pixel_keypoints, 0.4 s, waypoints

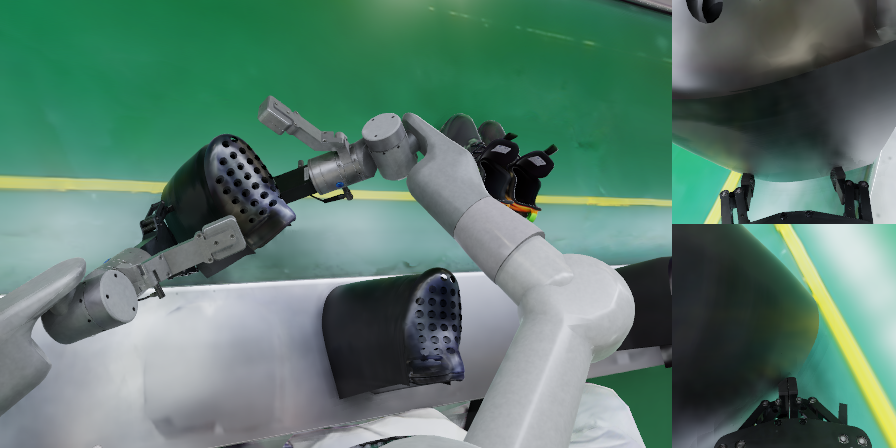R -157 -26 981, -92 33 22, -6 -67 74, 0. L -226 16 918, 15 -29 94, 40 89 21, 70. Camera 926, 49 -30 -82

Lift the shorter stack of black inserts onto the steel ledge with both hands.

R461456480390506478390493479 L301581482356578484329493485
